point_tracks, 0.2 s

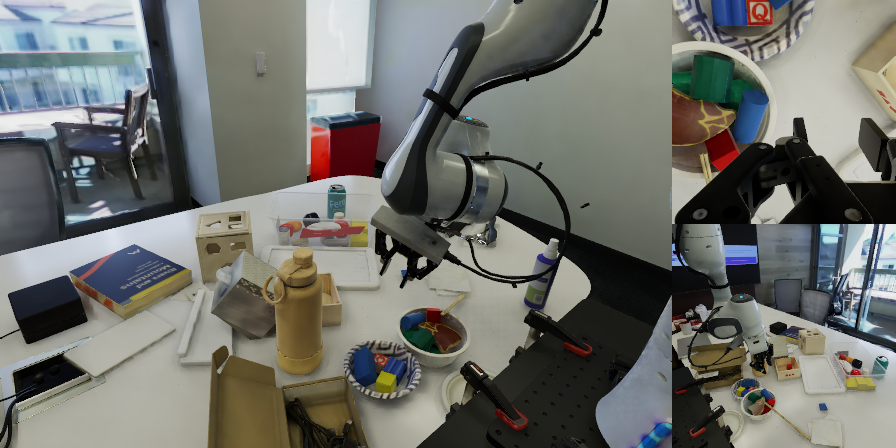R 119 106 813, -25 78 57, -81 -49 32, 44. Camera 634, 3 -89 -46
0: (414.9, 230.5, 0.744)
1: (407.3, 284.2, 0.803)
2: (380.7, 267.7, 0.823)

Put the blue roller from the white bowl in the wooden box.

0: (431.6, 238.4, 0.729)
1: (422.5, 294.3, 0.782)
2: (398.5, 274.6, 0.814)
